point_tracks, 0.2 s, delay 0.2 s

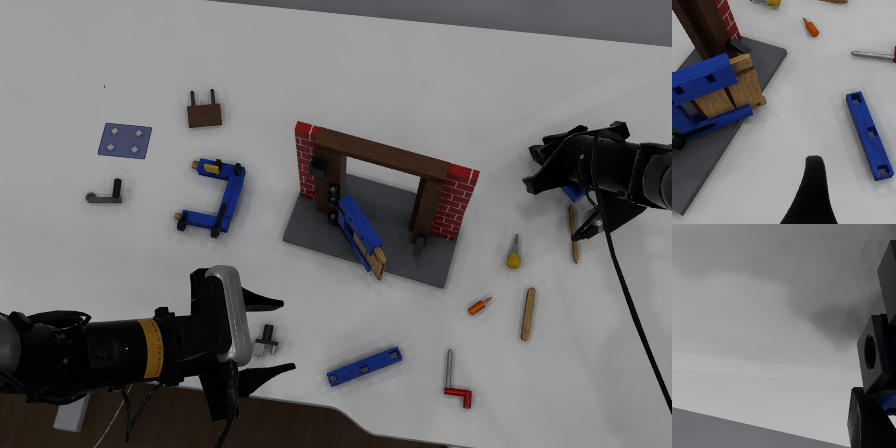R 276 -97 962, -28 -22 93, -85 51 -14, 16. L -63 115 745, 77 1 63, 20 94 -26, 58. Camera 886, 0 -40 -92
0: (602.4, 163.7, 0.850)
1: (556.4, 144.0, 0.965)
2: (534.5, 157.5, 0.960)
10: (166.3, 348.3, 0.669)
11: (281.5, 375.1, 0.735)
12: (267.9, 299.8, 0.755)

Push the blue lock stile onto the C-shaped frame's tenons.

0: (573.2, 212.1, 0.804)
1: (533.3, 203.4, 0.923)
2: (525.3, 216.9, 0.922)
10: (166.3, 348.2, 0.669)
11: (281.5, 375.2, 0.735)
12: (267.9, 299.6, 0.755)
